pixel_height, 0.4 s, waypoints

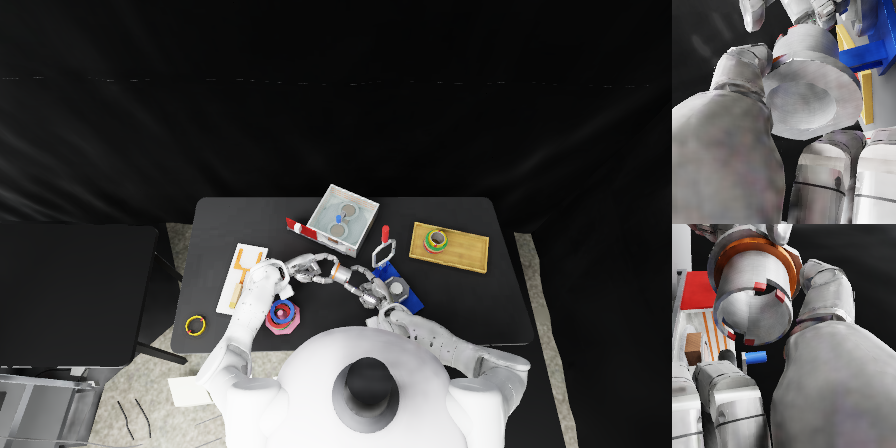R 37 1191 384, -95 -6 29, -21 -57 -80, 82, tips -52 -55 197, -48 -149 196, -18 -80 94, 2 -80 88, 23 -81 82. L -20 1187 405, 91 18 -37, 27 41 87, 66, tips -48 65 197, -48 144 198, -17 77 97, 3 78 91, 24 78 85. Camera 1295, -1 90 45, 100 1 0

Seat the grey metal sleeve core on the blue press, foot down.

R345279100500500500502t500499500i500500500 L332274108500500500491t500500500
